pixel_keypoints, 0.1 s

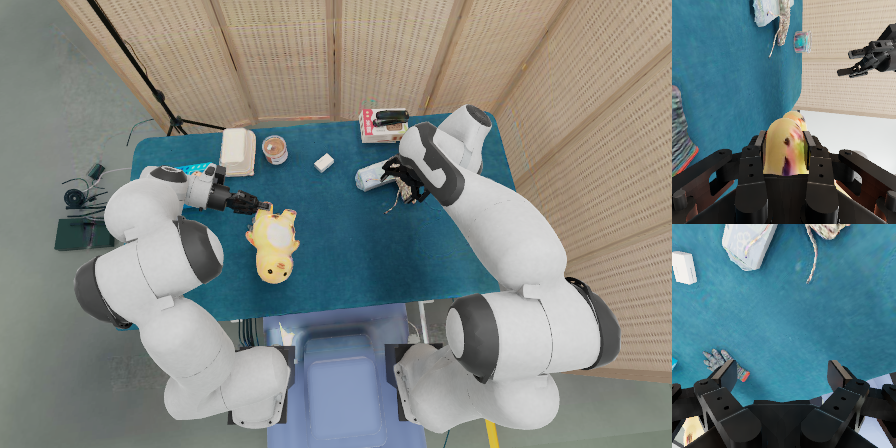R 171 -99 1017, -41 41 81, 75 66 5, 85. L -217 -45 1052, 93 24 26, 33 -29 -90, 32. Camera 1170, 0 -32 -95

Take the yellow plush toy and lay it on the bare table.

R593414508556430510580464506 L381465501421478516421481489
